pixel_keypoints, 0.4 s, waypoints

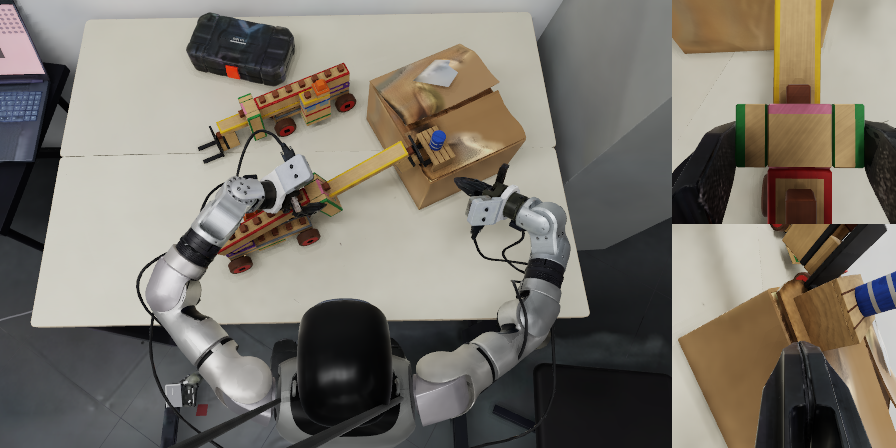R 243 -82 929, -70 -43 57, 8 -84 -53, 0. L -41 -63 905, 73 -10 67, 39 87 -30, 63. Camera 1034, -1 -32 -95

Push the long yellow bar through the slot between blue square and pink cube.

R679474500622444500624430500 L427456502483465509475437496
